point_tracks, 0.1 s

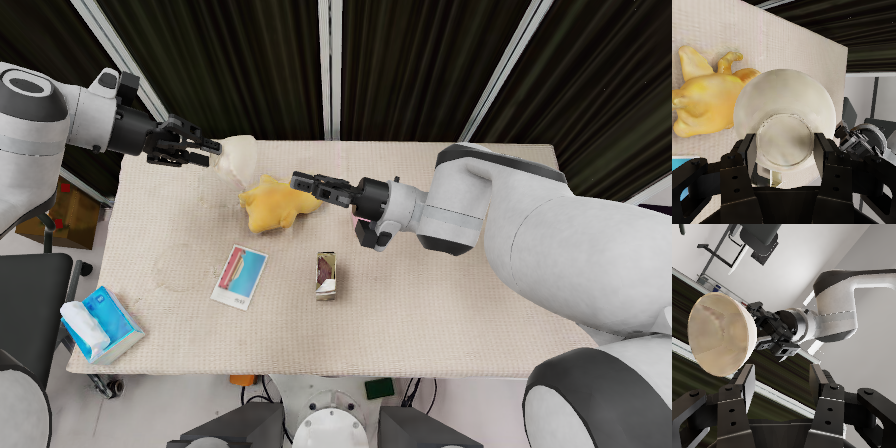R -63 -77 645, -96 -24 -15, 8 30 -95, 45. L -242 -131 671, 76 17 62, 64 -32 -70, 45. Camera 871, 1 -36 -93
0: (364.2, 197.8, 0.663)
1: (301.0, 177.9, 0.675)
2: (300.4, 184.6, 0.614)
10: (135.0, 133.1, 0.597)
11: (213.5, 145.7, 0.649)
12: (200.1, 161.5, 0.694)

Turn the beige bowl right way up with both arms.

0: (350.2, 192.5, 0.665)
1: (287.9, 171.6, 0.677)
2: (285.9, 177.4, 0.616)
10: (146.9, 136.9, 0.590)
11: (224.1, 148.0, 0.635)
12: (218.2, 158.9, 0.666)
